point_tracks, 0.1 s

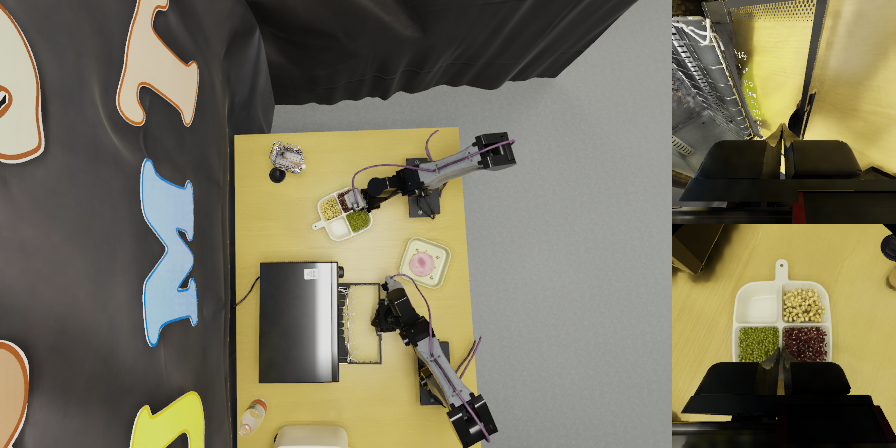R 67 -52 1363, -73 39 56, -40 -91 11, 4. L 124 319 1297, -51 1 86, 86 4 51, 0. Camera 1384, 0 -11 -99
0: (383.8, 193.6, 1.296)
1: (357.1, 212.0, 1.362)
2: (354.3, 205.6, 1.364)
10: (397.6, 329.9, 1.194)
11: (376.5, 321.5, 1.302)
12: (371.5, 322.0, 1.292)

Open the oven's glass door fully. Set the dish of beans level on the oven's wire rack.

0: (382.8, 192.5, 1.267)
1: (354.4, 210.8, 1.327)
2: (352.0, 205.3, 1.329)
10: (397.8, 330.1, 1.195)
11: (377.3, 321.7, 1.305)
12: (372.3, 322.2, 1.295)
